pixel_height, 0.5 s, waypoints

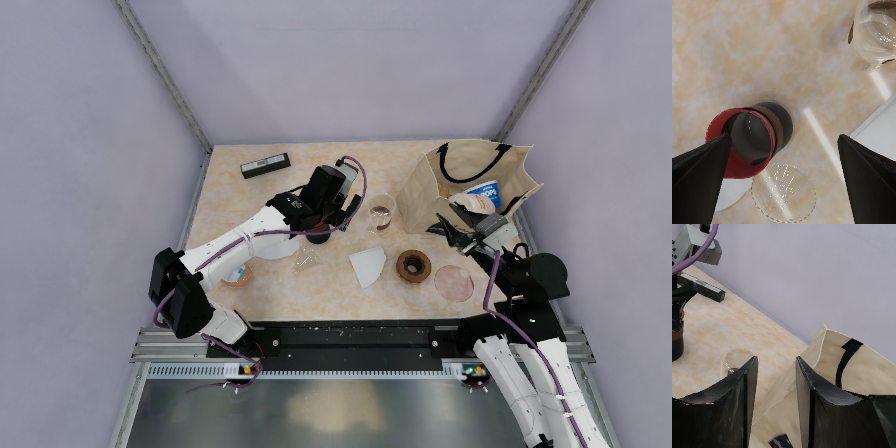R 220 526 326, -58 -20 79, 80 -36 49, 30. L -34 672 437, 28 68 68, 85 15 -51, 86. Camera 854, -3 87 50, 100 3 0

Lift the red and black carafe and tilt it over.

R447213328500499500501 L326211176494496500501
